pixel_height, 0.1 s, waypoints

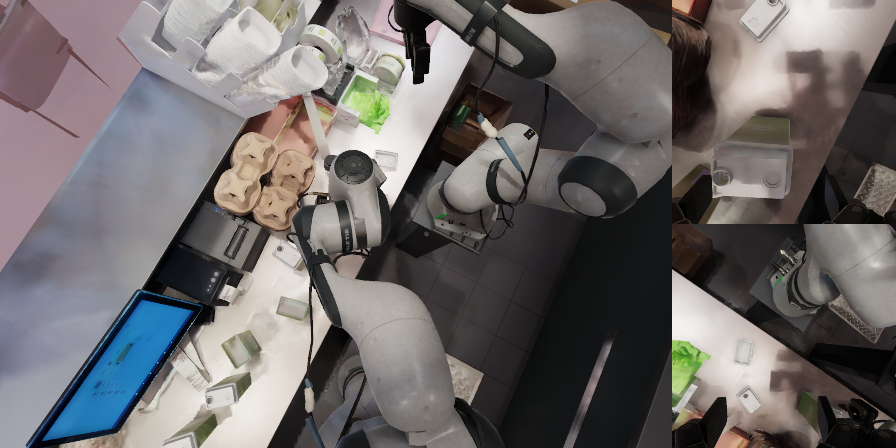R 163 712 459, 17 94 -28, 10 -30 -95, 74. L 25 984 214, -2 100 -1, 100 2 -9, 89. Camera 1210, 0 98 18, 100 0 0

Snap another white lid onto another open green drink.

R416061494515512495501 L359198226508493503501
